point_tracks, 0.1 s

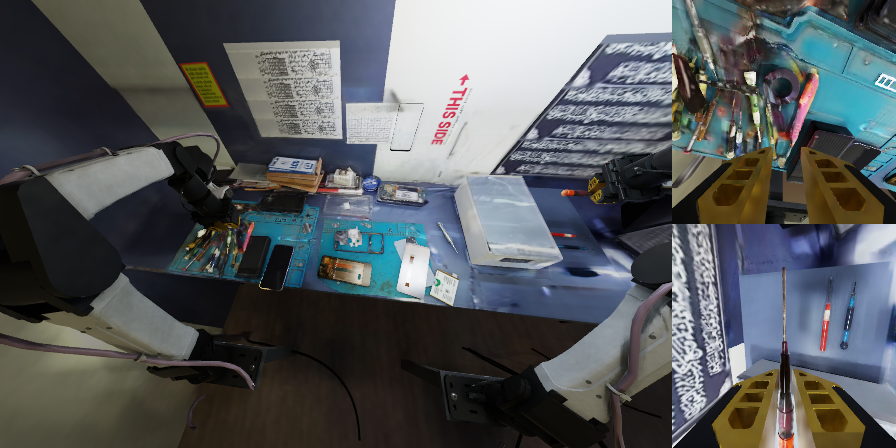R 656 -78 472, 29 25 92, -7 97 -24, 10. L -325 6 570, 10 57 82, 97 -22 4, 24. Camera 554, -5 -53 -85
0: (659.5, 168.1, 0.361)
1: (596.0, 187.5, 0.475)
2: (599.1, 198.7, 0.468)
10: (202.3, 199.2, 0.473)
11: (236.3, 224.4, 0.571)
12: (221.9, 227.6, 0.570)

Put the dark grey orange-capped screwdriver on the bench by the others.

0: (644.0, 181.0, 0.394)
1: (590.8, 200.5, 0.504)
2: (592.8, 207.4, 0.499)
10: (194.5, 202.0, 0.475)
11: (228.3, 226.3, 0.576)
12: (213.8, 228.9, 0.573)
